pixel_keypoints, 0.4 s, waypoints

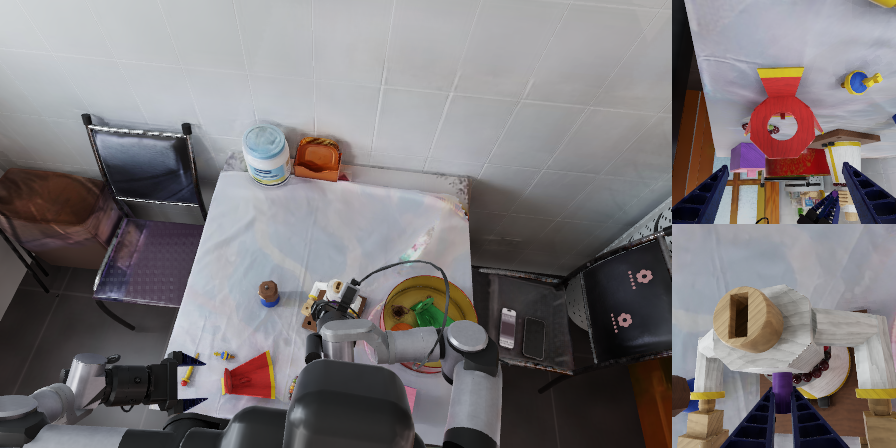R -9 227 1159, -3 -21 98, 88 46 12, 13. L -346 410 1089, 67 23 70, -20 -86 48, 84. Camera 1264, 2 -49 -87

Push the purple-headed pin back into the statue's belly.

R498651499490616499504627500 L338737526379702525382768522
